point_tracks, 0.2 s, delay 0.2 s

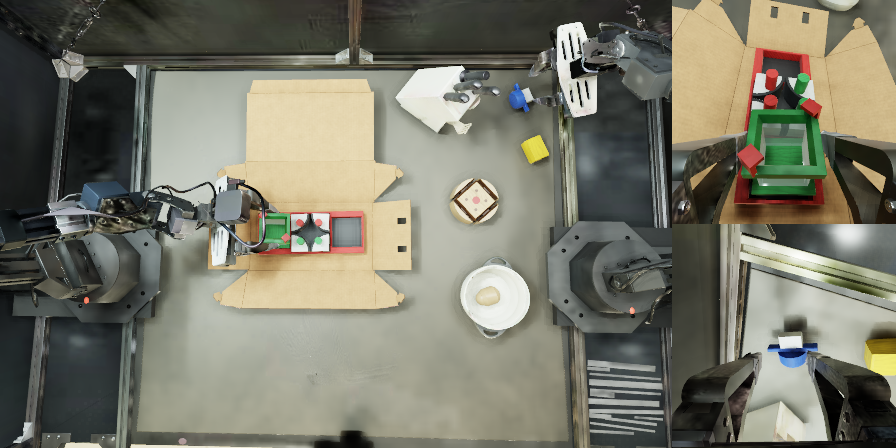R 379 -259 819, -11 -6 99, 22 97 8, 40. L -116 8 800, 80 14 58, 2 97 -26, 56. Camera 860, -3 -10 -99
0: (579.6, 67.2, 0.700)
1: (534.4, 70.4, 0.817)
2: (540.2, 102.4, 0.822)
10: (209.7, 218.4, 0.730)
11: (272.6, 248.3, 0.790)
12: (273.5, 208.5, 0.809)

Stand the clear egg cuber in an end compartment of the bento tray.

0: (579.6, 67.1, 0.700)
1: (534.4, 70.6, 0.817)
2: (540.2, 102.2, 0.822)
10: (210.0, 218.8, 0.735)
11: (273.1, 244.6, 0.795)
12: (273.8, 212.0, 0.811)
